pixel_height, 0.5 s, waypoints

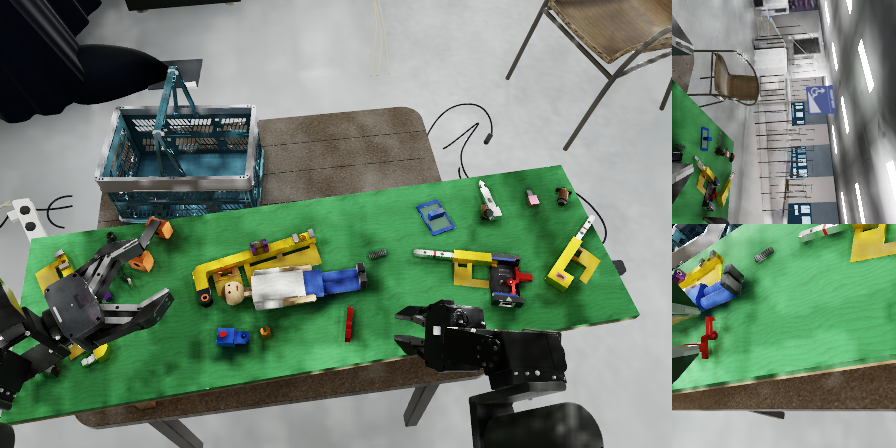R 102 703 286, -47 77 44, -8 46 -89, 23. L -235 597 322, 80 -2 60, 60 7 -80, 77. Camera 937, 0 84 55, 100 0 0

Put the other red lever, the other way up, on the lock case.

R408328234500501499501 L212291309470467442485
